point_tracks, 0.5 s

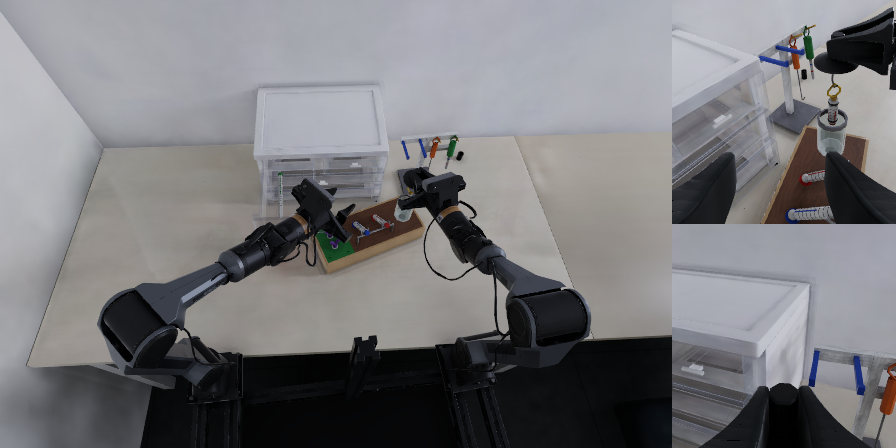R 196 -119 920, -35 -73 58, 93 -31 18, 15. L 11 -53 860, 62 -43 66, 71 66 -24, 50. Camera 990, 1 -50 -87
0: (443.5, 209.7, 0.849)
1: (411.1, 176.5, 0.916)
2: (424.1, 172.3, 0.923)
10: (305.2, 223.5, 0.781)
11: (352.2, 210.8, 0.852)
12: (330.0, 190.8, 0.868)

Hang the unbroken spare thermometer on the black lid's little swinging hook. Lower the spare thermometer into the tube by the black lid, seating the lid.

0: (438.2, 219.2, 0.887)
1: (408.3, 186.1, 0.953)
2: (418.7, 182.6, 0.958)
10: (305.2, 223.5, 0.781)
11: (352.2, 210.9, 0.852)
12: (330.0, 190.7, 0.868)
